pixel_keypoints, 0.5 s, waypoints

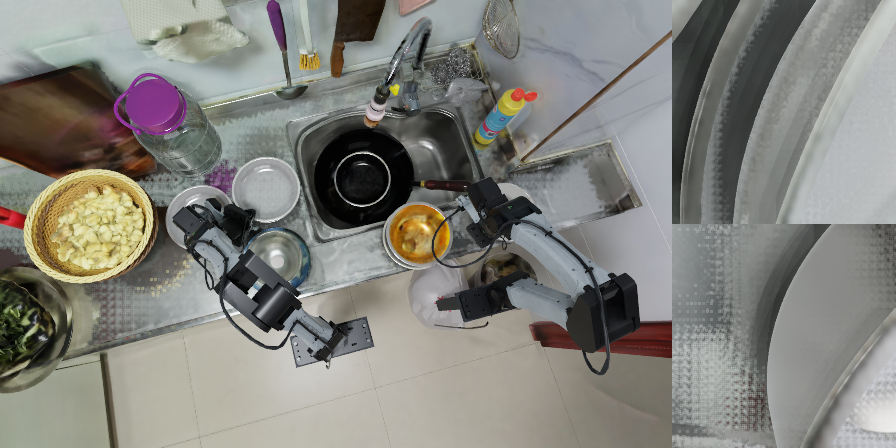R 396 16 1043, 20 11 97, 80 -59 -9, 6. L -233 -28 1071, 35 -41 84, 30 -80 -52, 5. Camera 1085, 0 -23 -97

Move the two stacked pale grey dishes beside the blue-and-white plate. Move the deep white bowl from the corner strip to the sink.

R658500486641515489655499488 L387516489414479487412495492
